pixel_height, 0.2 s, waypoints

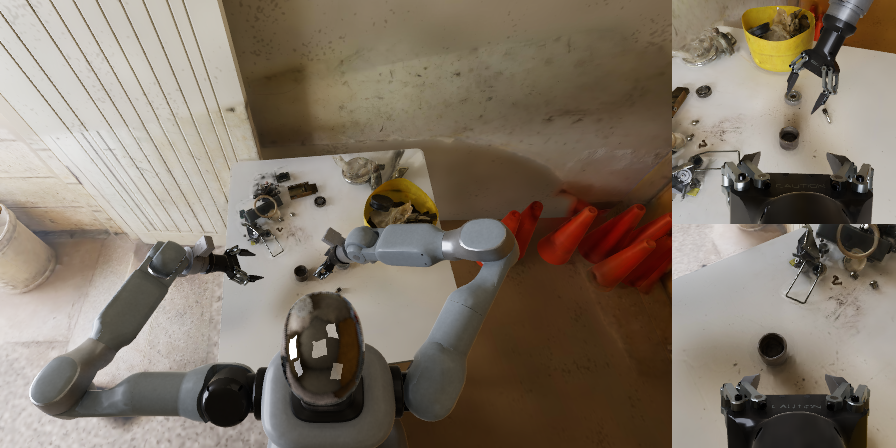R -81 1248 625, -45 87 22, 44 0 90, 84. L -266 1145 572, 65 71 27, 39 0 -92, 85. Camera 1328, -2 84 53, 100 2 0

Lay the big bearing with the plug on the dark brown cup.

R329263081500506500501 L258266184500500500501
